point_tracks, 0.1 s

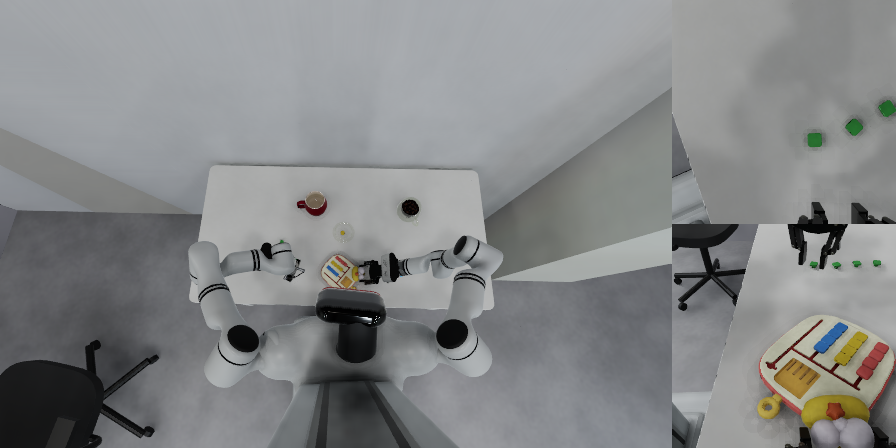R 108 194 1238, -70 21 68, 1 -95 31, 52. L -160 186 1215, 0 31 95, 40 -87 28, 27. Camera 1264, 0 -30 -95
0: (388.3, 270.0, 1.156)
1: (363.6, 282.7, 1.227)
2: (363.3, 264.4, 1.249)
10: (290.1, 266.7, 1.101)
11: (297.1, 266.7, 1.222)
12: (291.8, 277.8, 1.209)

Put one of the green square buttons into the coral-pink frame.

0: (388.2, 270.0, 1.156)
1: (363.6, 282.0, 1.228)
2: (363.2, 265.1, 1.248)
10: (286.2, 266.7, 1.101)
11: (293.5, 266.3, 1.222)
12: (288.4, 277.6, 1.209)
